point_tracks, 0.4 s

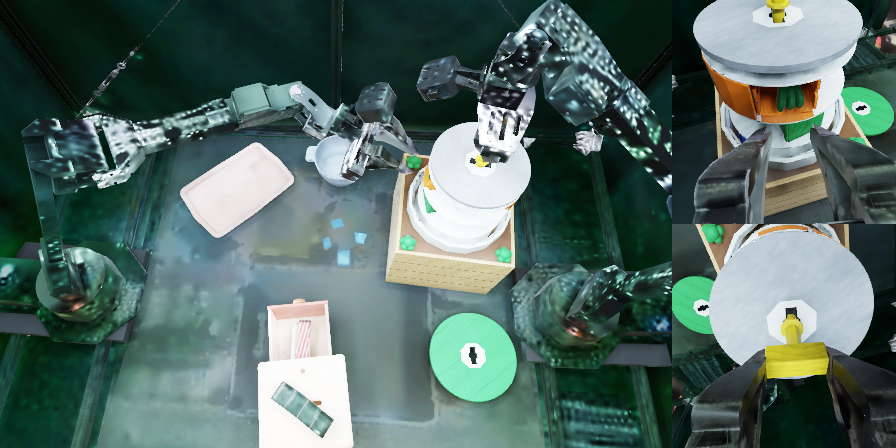R 220 -114 660, 1 42 91, 30 -87 40, 42. L 117 -103 761, 88 42 22, -32 87 -38, 30. Camera 927, 1 -41 -91
0: (518.7, 86.7, 0.551)
1: (485.8, 162.0, 0.648)
2: (493.0, 127.2, 0.673)
10: (343.2, 127.8, 0.735)
11: (402.9, 174.3, 0.752)
12: (411.0, 149.4, 0.771)

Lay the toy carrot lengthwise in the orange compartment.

0: (518.6, 86.8, 0.551)
1: (488.2, 149.9, 0.657)
2: (490.5, 138.7, 0.665)
10: (334.9, 118.3, 0.733)
11: (395.9, 164.9, 0.742)
12: (404.9, 139.9, 0.762)
